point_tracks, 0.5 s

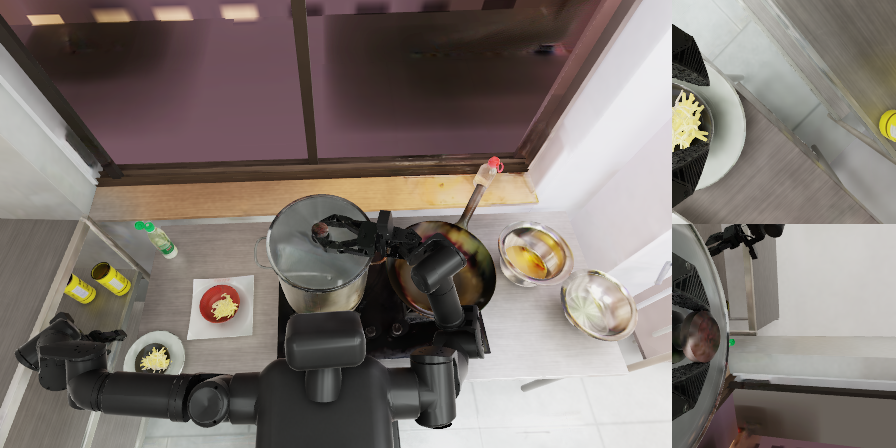R -48 19 1092, -96 -16 25, 26 -84 48, 46. L -750 416 1356, 1 28 96, 68 -70 20, 54. Camera 1524, -1 -51 -86
0: (360.8, 238.0, 1.063)
1: (315.1, 241.1, 1.076)
2: (321.8, 220.9, 1.108)
10: (96.3, 345.9, 1.241)
11: (125.5, 337.1, 1.364)
12: (108.4, 353.6, 1.349)

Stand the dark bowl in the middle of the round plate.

0: (361.0, 238.5, 1.065)
1: (314.2, 245.2, 1.073)
2: (323.3, 217.8, 1.116)
10: (96.2, 346.0, 1.241)
11: (125.6, 337.1, 1.364)
12: (108.3, 353.8, 1.349)
